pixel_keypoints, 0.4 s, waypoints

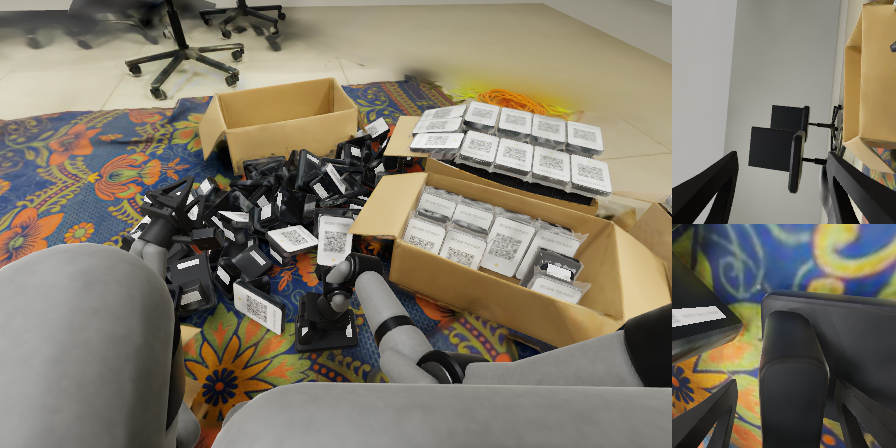R -58 236 777, -46 60 65, 88 24 40, 63. L -282 -66 660, 34 -79 50, 5 55 84, 56. Base. Camera 779, 2 -69 -72

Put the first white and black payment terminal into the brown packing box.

R499613501458643500493650504 L323524500368468504351430496 B500500500
